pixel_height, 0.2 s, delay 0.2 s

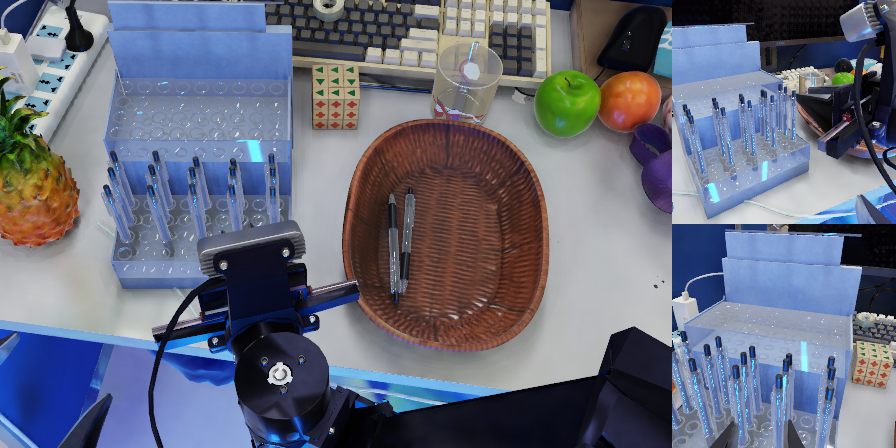R -63 555 344, -28 7 96, 96 0 28, 21. L -195 539 211, 52 2 85, 85 1 -52, 88. Camera 724, 3 83 55, 100 -4 0

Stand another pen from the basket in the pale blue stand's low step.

R241245167499501499501 L051376186500500500500
